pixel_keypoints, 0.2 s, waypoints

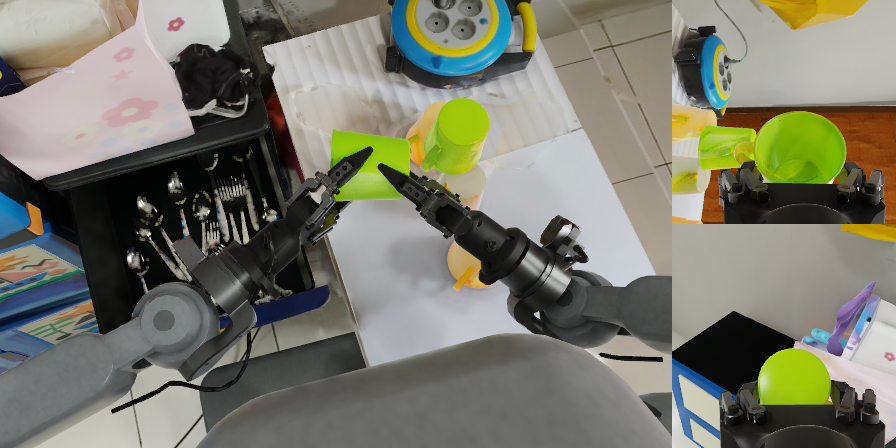R 56 -70 764, -81 -57 -12, 2 -24 97, 74. L 35 -69 766, 72 -66 20, 0 -29 -96, 81. Camera 982, 0 -28 -96

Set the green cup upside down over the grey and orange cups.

R627499500550419504546404495 L455513499532390506528432492
